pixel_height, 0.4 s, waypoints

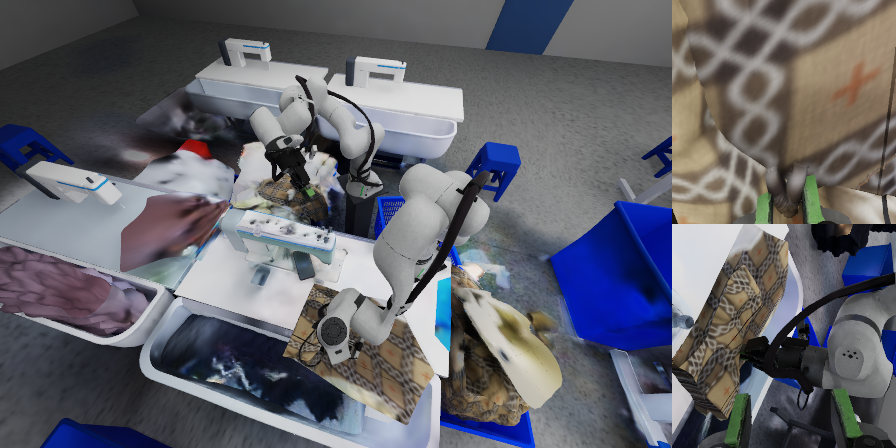R -95 647 606, 53 53 -66, 33 -84 -42, 50. L -22 1008 225, -5 98 21, -39 17 -91, 19. Camera 1078, 0 80 60, 100 0 0

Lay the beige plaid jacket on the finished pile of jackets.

R309195431500500500501 L349322073482491497481
